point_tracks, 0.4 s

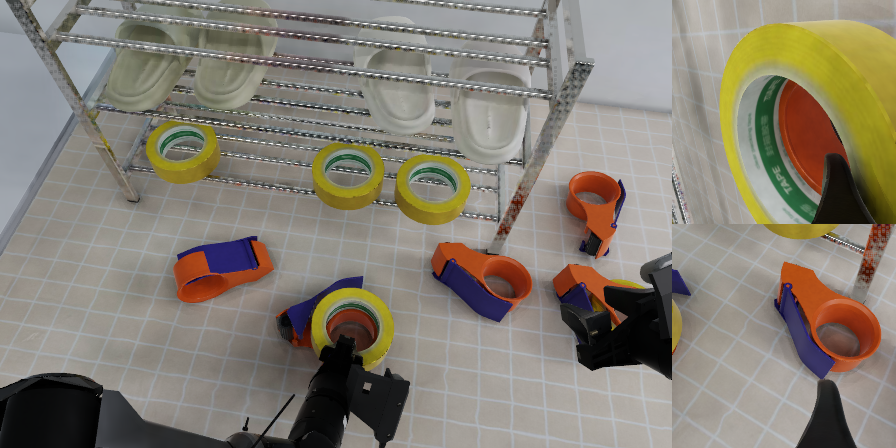R 288 92 584, -27 -21 94, 93 -31 20, 51. L 10 190 728, 18 -27 95, -24 92 31, 41. Camera 768, 0 -55 -84
0: (690.3, 352.7, 0.471)
1: (566.1, 316.8, 0.576)
2: (618.9, 294.9, 0.591)
10: (326.4, 412.5, 0.614)
11: (338.1, 378.2, 0.737)
12: (348.6, 341.2, 0.718)

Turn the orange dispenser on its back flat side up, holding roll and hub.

0: (635.5, 337.2, 0.503)
1: (527.9, 321.0, 0.610)
2: (578.0, 308.6, 0.628)
10: (326.5, 414.6, 0.618)
11: (341.9, 368.2, 0.735)
12: (344.2, 355.9, 0.729)
